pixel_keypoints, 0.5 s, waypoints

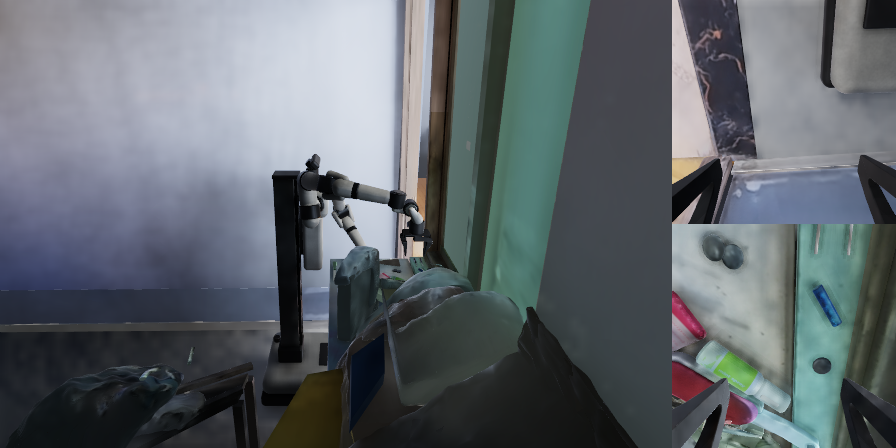R 310 115 1729, 0 94 34, 100 0 -1, 70. L 207 398 2516, -1 94 33, -100 -1 1, 89. Base. Camera 815, 0 -94 -34

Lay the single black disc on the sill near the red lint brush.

R579501500566544500589544500 L537575500526603500545604499 B500500500
